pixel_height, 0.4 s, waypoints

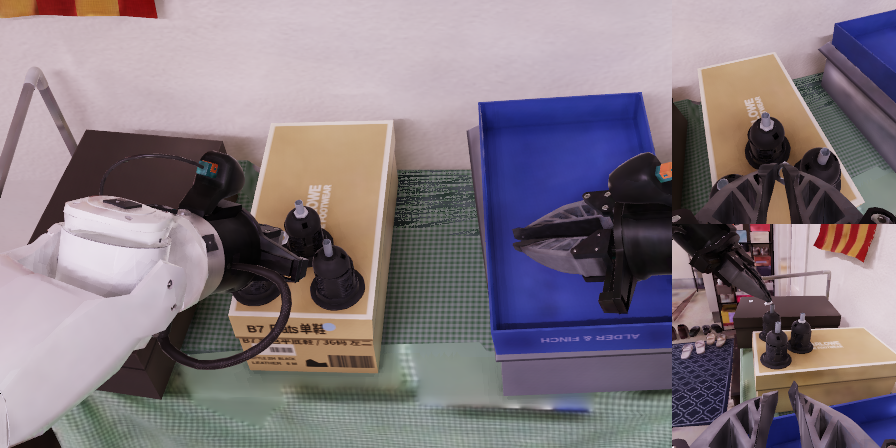R 65 744 551, -90 34 27, 29 1 96, 15. L -163 752 590, 32 70 64, 90 -2 -44, 11. Camera 957, -11 78 62, 99 14 0

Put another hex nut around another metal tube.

R529246213500500500501 L296249200503501498489
